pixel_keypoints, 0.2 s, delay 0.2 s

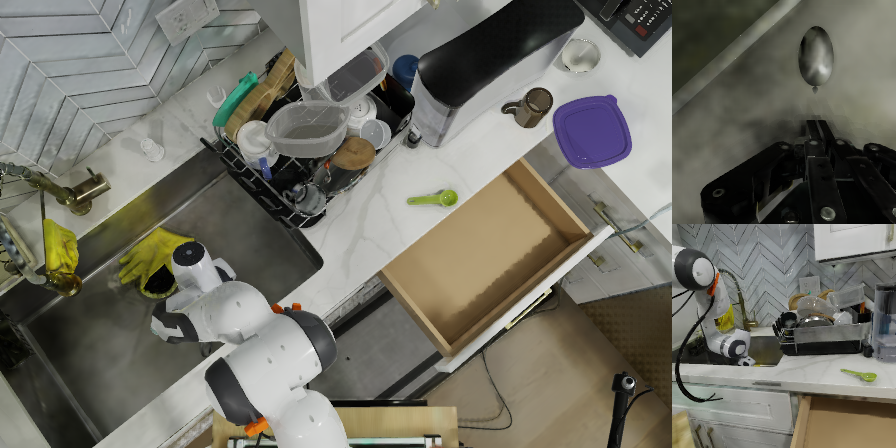R -328 246 1612, -3 54 84, -100 -8 2, 5. Camera 1642, 0 -21 -98

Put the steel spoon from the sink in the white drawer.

R364605476375637478368636478
